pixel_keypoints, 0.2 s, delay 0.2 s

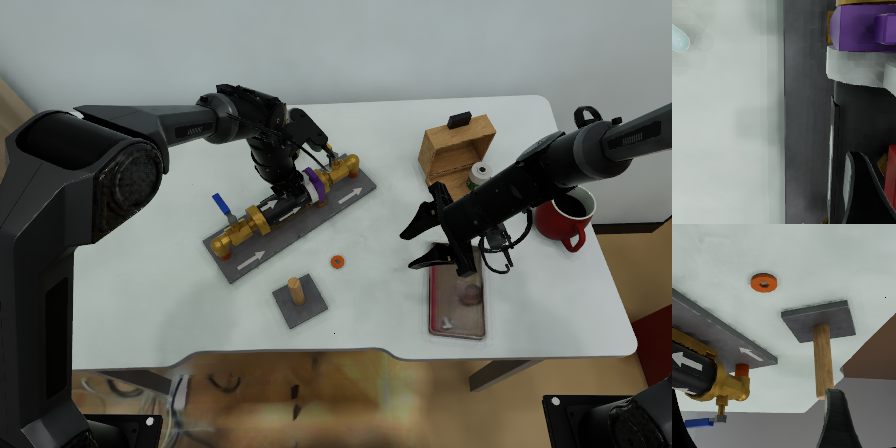R 119 38 633, -64 47 61, 18 86 -48, 44. L -91 -68 755, 9 36 93, 60 72 -34, 29. Camera 728, -3 -48 -87

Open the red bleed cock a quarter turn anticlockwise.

R644480500572508502584568498 L435392500453450507447438493
